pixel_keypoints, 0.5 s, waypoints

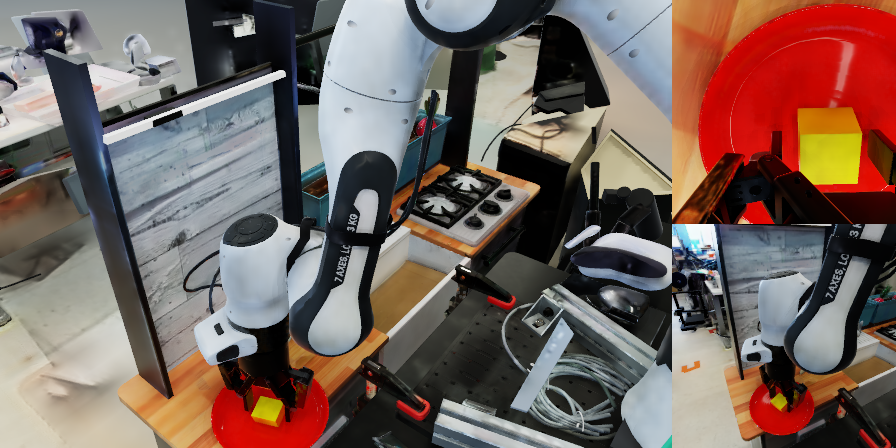R -105 291 880, 0 83 56, 96 16 -23, 65. Camera 752, 0 -83 -56

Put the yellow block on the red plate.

R427662467409739469457756470
